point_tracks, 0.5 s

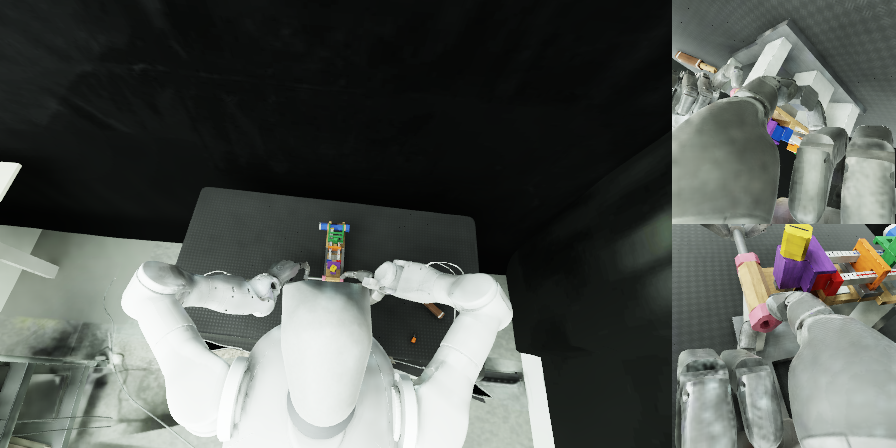R 21 205 1172, -95 -19 25, 5 -88 -46, 19, tips -40 -83 194, -38 -109 194, -21 -77 97, -3 -80 91, 17 -87 79. L -105 195 1178, 50 37 78, -1 -90 43, 14, tips -41 89 191, -40 110 192, -20 80 100, 0 82 92, 19 85 84. Camera 1242, 2 -43 -90
0: (374.5, 288.8, 1.142)
1: (341.6, 285.2, 1.181)
2: (342.2, 276.4, 1.163)
3: (-0.040, -0.083, 0.194)
4: (-0.038, -0.109, 0.194)
5: (-0.021, -0.077, 0.097)
6: (-0.003, -0.080, 0.091)
7: (0.017, -0.087, 0.079)
10: (286.5, 269.2, 1.084)
11: (307.0, 273.2, 1.185)
12: (306.8, 282.5, 1.170)
13: (-0.041, 0.089, 0.191)
14: (-0.040, 0.110, 0.192)
15: (-0.020, 0.080, 0.100)
16: (0.000, 0.082, 0.092)
17: (0.019, 0.085, 0.084)

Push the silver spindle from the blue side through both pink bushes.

0: (374.6, 288.8, 1.142)
1: (341.8, 283.0, 1.177)
2: (342.1, 278.6, 1.168)
3: (-0.041, -0.083, 0.194)
10: (289.3, 269.2, 1.083)
11: (309.6, 275.2, 1.182)
12: (309.4, 280.6, 1.173)
13: (-0.042, 0.089, 0.191)
